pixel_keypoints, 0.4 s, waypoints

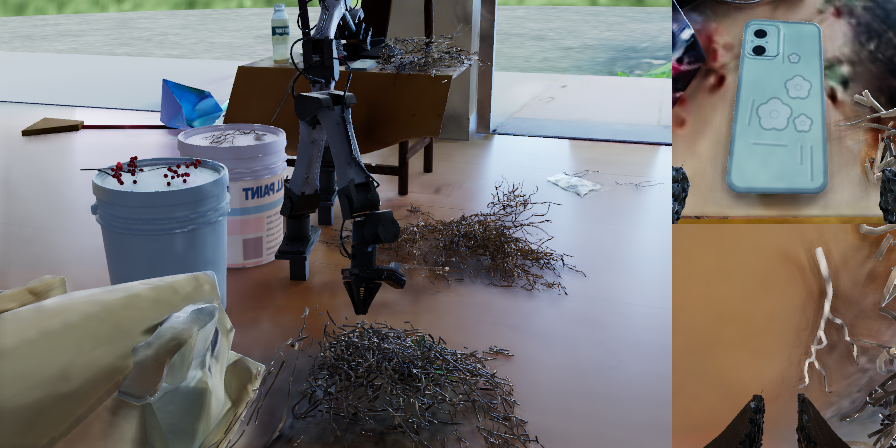R 56 189 1861, -5 99 -10, 39 -7 -92, 19. L 61 -578 2739, 30 42 86, 93 6 -36, 94. Camera 820, -1 -95 -32

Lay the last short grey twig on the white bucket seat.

R529545494525626490532626493 L508203500536236499501237501
